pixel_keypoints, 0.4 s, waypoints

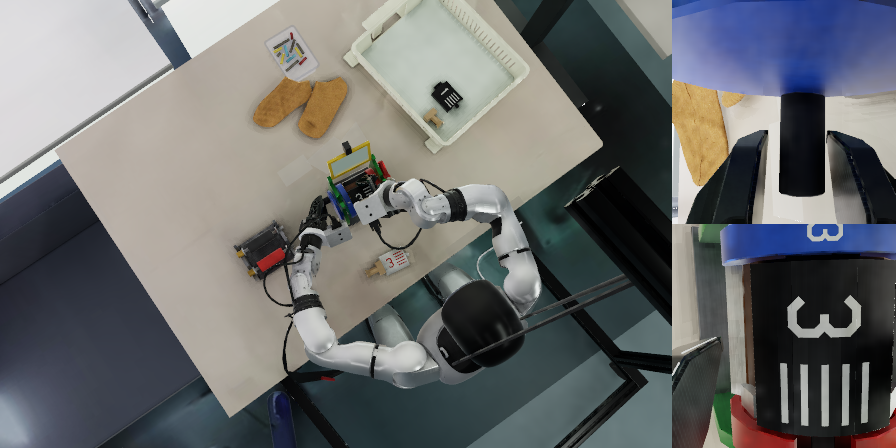R 68 -61 1369, -50 -1 87, -43 -86 -26, 67. L -35 -49 1426, 19 -82 54, 25 57 78, 23. Camera 1474, 0 -13 -99

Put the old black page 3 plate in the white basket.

R559454501534473498523439503 L474534501488477499484463503
